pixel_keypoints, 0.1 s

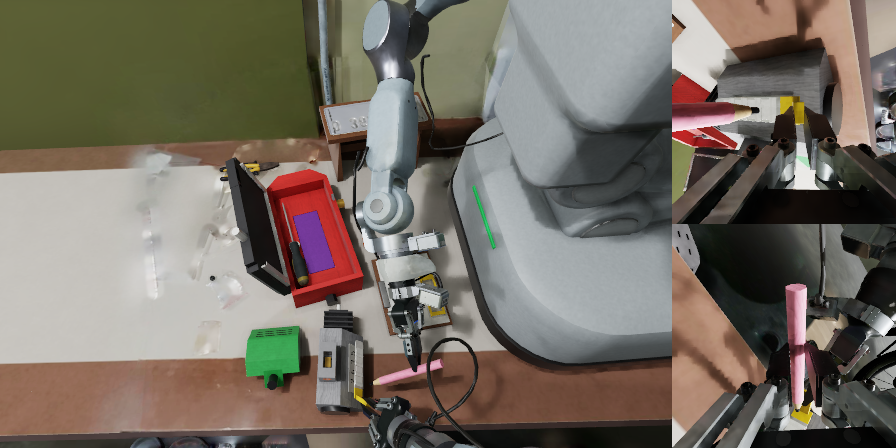R 148 262 724, 15 98 -9, -52 1 -85, 14. L 56 346 761, -40 4 92, -40 89 -21, 8. Camera 911, -1 -54 -84

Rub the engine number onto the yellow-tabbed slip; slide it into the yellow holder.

R566615503579708495575714511 L558806508524773507527758505
